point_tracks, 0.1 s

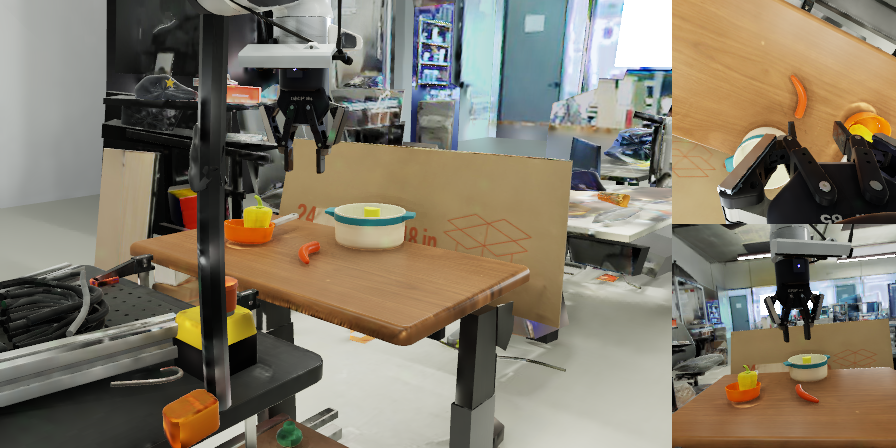R -48 -89 957, 0 97 23, -95 -7 29, 45. Camera 273, 0 -97 -23
0: (303.9, 85.2, 0.929)
1: (324.8, 166.5, 0.947)
2: (284.7, 164.6, 0.966)

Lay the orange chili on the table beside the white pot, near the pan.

done
